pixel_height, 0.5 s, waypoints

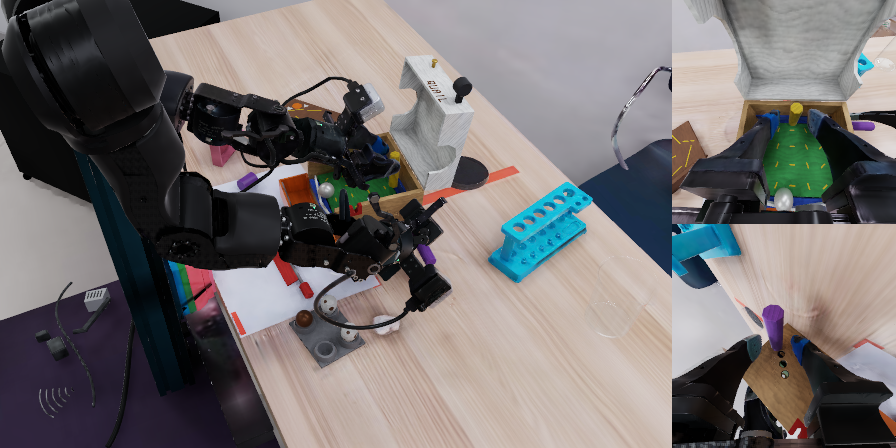R 115 727 658, 41 64 65, -69 68 -24, 37. L 80 660 753, 83 49 28, 32 1 -95, 34. Camera 771, 0 73 69, 100 0 0

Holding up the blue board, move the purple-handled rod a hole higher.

R417237044500500500463 L392159111499500500466
